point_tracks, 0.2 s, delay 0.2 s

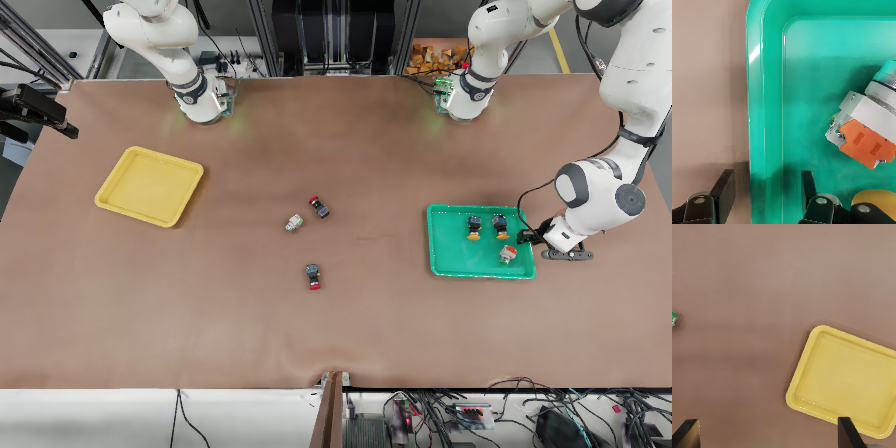R -504 -155 493, 4 25 97, -100 8 2, 84. L 640 57 936, 1 32 95, -100 -3 2, 43. Camera 939, -2 -34 -94
0: (-40.6, 87.1, 0.377)
1: (79.7, 133.8, 0.492)
2: (22.2, 139.0, 0.494)
10: (552.9, 230.2, 0.822)
11: (517.4, 240.7, 0.936)
12: (536.6, 241.4, 0.935)

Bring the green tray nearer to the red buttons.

10: (552.3, 231.1, 0.826)
11: (517.2, 241.9, 0.940)
12: (536.6, 242.6, 0.938)
